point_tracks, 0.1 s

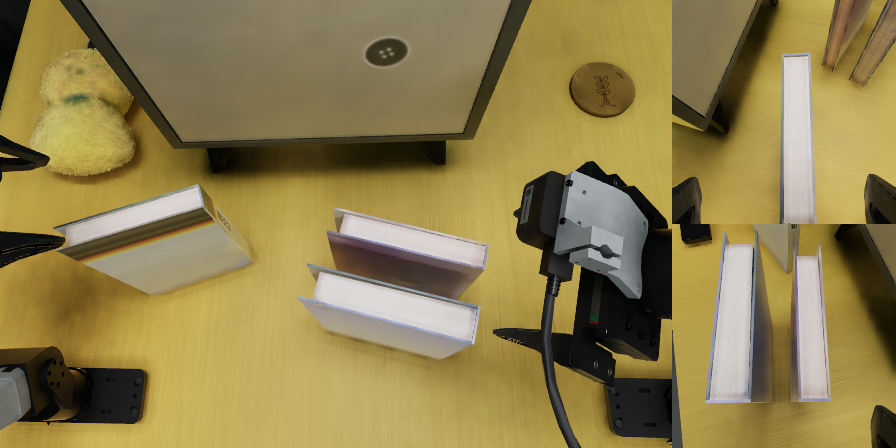R 147 39 399, -63 7 77, 26 -92 30, 97. L -266 -22 453, 69 -4 72, 32 91 -26, 79. Camera 713, -5 -33 -94
0: (704.4, 274.0, 0.306)
1: (511.1, 347.1, 0.382)
2: (533.7, 206.0, 0.417)
10: (-146.9, 199.8, 0.366)
11: (47.8, 250.9, 0.440)
12: (29.1, 151.1, 0.466)

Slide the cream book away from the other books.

0: (704.4, 274.0, 0.306)
1: (510.9, 347.8, 0.381)
2: (533.8, 205.4, 0.417)
10: (-152.1, 202.1, 0.363)
11: (44.4, 254.3, 0.438)
12: (25.7, 152.4, 0.463)
